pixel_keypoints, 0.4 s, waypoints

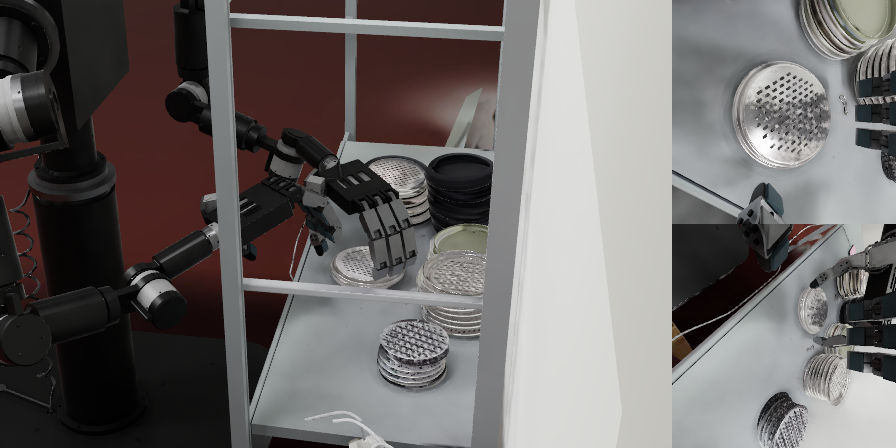R -111 40 2008, 22 75 62, -98 16 15, 99, tips -110 -46 142, -149 -159 136, -124 -181 134, -97 -199 128. L 20 57 2168, -9 86 50, 94 24 -24, 114, tips -111 42 144, -161 174 130, -136 197 129, -109 215 121. Camera 1183, 0 -87 -49

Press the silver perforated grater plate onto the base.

R425456499471524499412539499t501500500i500500500m500500500r500500500 L519463502535549504494534500t500513494i534460507m534458508r531459507
